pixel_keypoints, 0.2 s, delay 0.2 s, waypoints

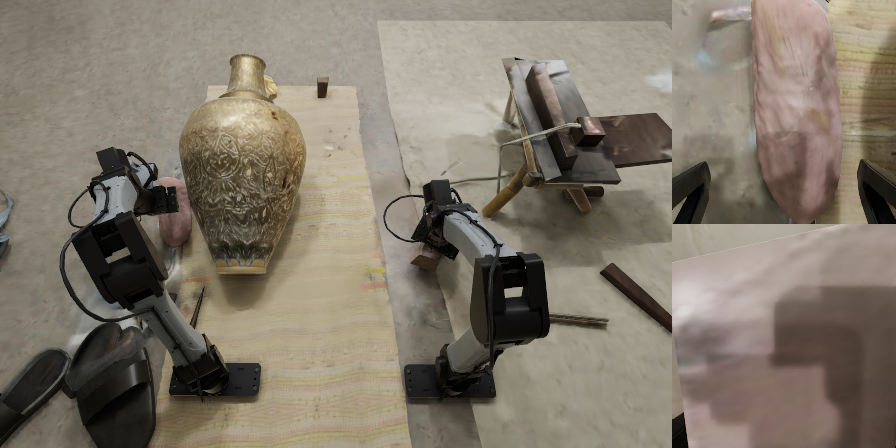R 262 47 1006, 18 23 95, 85 46 -27, 69. L -473 -43 1023, -7 14 99, 98 -16 10, 93. Camera 950, 0 -51 -86

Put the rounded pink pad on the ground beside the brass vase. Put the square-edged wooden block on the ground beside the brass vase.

R602512503588519499611536506 L303462499345471499299481499
